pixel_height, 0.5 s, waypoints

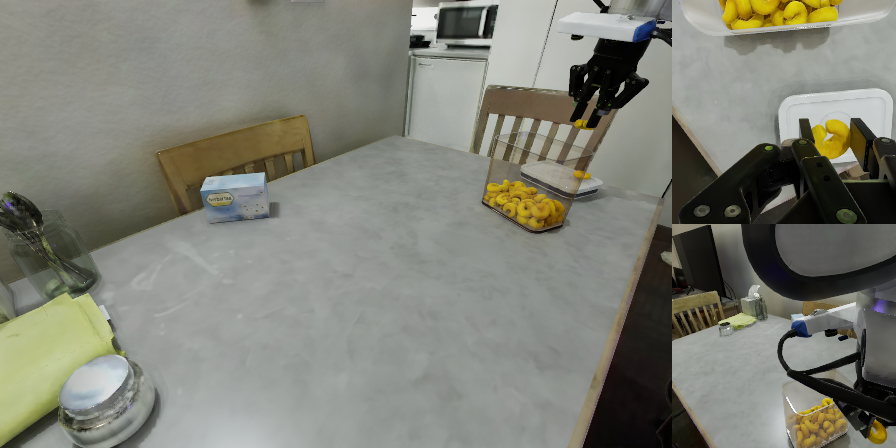R 496 183 666, -7 99 7, -30 -9 95, 33. Camera 365, -1 53 85, 100 3 0

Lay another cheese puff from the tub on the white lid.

R574165076496494497501
